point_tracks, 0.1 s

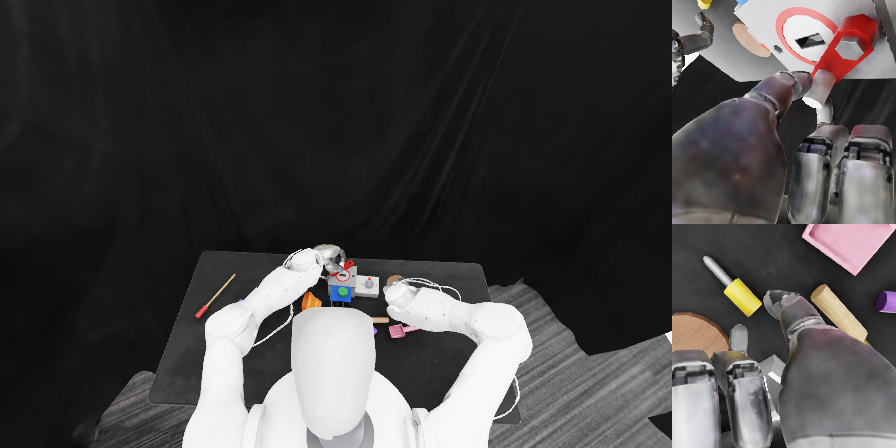R 226 297 1263, 25 63 73, -5 76 -65, 29, tips -34 -75 201, -33 -112 199, -19 -75 100, -1 -79 94, 18 -86 82. L 27 157 1294, 50 52 69, -6 -77 63, 13, tips -40 84 194, -41 107 195, -27 76 99, -7 78 93, 13 87 85. Camera 1209, 0 -64 -77
0: (392.8, 288.1, 1.175)
1: (396.6, 298.2, 1.279)
2: (397.5, 310.4, 1.247)
3: (-0.034, -0.075, 0.201)
4: (-0.033, -0.112, 0.199)
5: (-0.019, -0.075, 0.100)
6: (-0.001, -0.079, 0.094)
7: (0.018, -0.086, 0.082)
10: (326.7, 250.5, 1.211)
11: (342.8, 261.7, 1.304)
12: (343.5, 269.1, 1.283)
13: (-0.040, 0.084, 0.194)
14: (-0.041, 0.107, 0.195)
15: (-0.027, 0.076, 0.099)
16: (-0.007, 0.078, 0.093)
17: (0.013, 0.087, 0.085)

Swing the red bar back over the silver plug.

0: (392.9, 288.1, 1.175)
1: (396.6, 297.9, 1.280)
2: (397.6, 310.7, 1.246)
4: (-0.032, -0.111, 0.199)
10: (327.5, 252.8, 1.206)
11: (343.8, 264.9, 1.297)
12: (344.0, 272.1, 1.276)
14: (-0.041, 0.106, 0.194)
